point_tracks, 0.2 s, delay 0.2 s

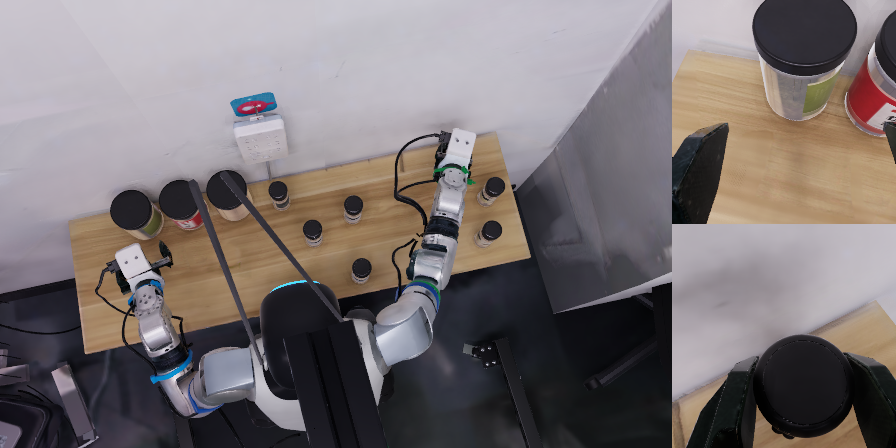R 257 -166 1478, 18 -60 78, 97 24 -4, 41. L -392 59 1376, -32 -61 73, 92 -38 9, 79. Camera 1507, 0 -23 -97
0: (452.0, 177.7, 1.385)
1: (440.9, 144.1, 1.479)
2: (468.2, 150.5, 1.477)
10: (149.3, 293.7, 1.289)
11: (165.1, 243.8, 1.381)
12: (118.9, 262.6, 1.372)

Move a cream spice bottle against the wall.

0: (450.6, 179.2, 1.397)
1: (449.0, 148.3, 1.491)
2: (458.0, 150.2, 1.490)
10: (149.4, 293.6, 1.289)
11: (165.4, 243.6, 1.381)
12: (118.7, 262.7, 1.372)
